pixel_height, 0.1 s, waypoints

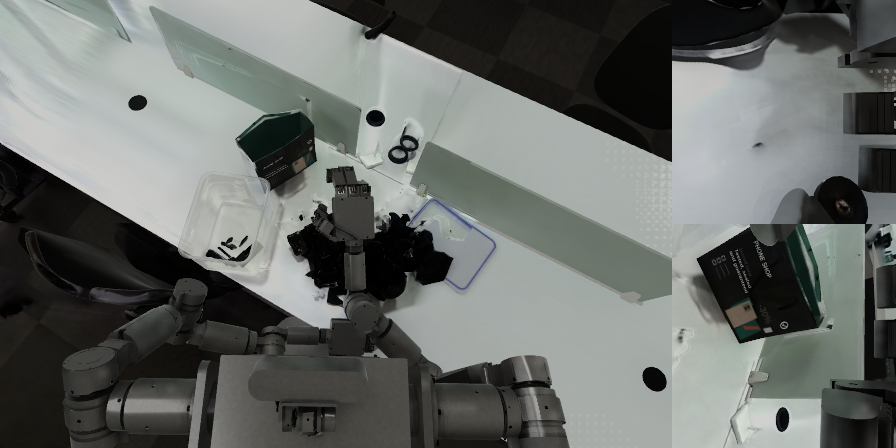R -1 979 452, -43 68 59, -48 38 -79, 55, tips -59 -59 141, -73 -122 139, -49 -141 138, -6 -90 63. L 84 1337 141, -6 97 25, 93 -4 38, 24, tips -56 90 120, -60 124 119, -31 134 120, -11 105 32. Camera 1348, 1 94 35, 100 -1 0

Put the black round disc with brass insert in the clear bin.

R331194369500500500502t501499499i500500500m500500500r500500501 L356333015500500500499t500499501i500501500m500500500r500500500
